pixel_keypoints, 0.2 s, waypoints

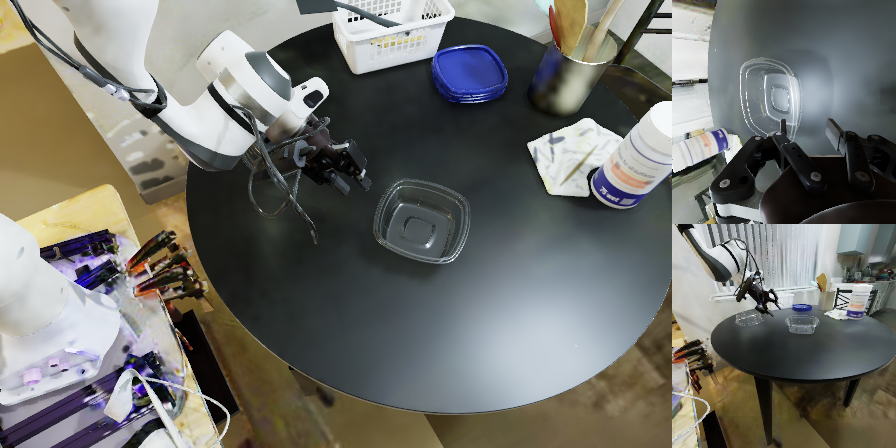R 35 -71 826, 65 58 50, -67 12 73, 54. Camera 780, -1 -50 -86

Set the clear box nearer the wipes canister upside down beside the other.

R478381505534439504509449499
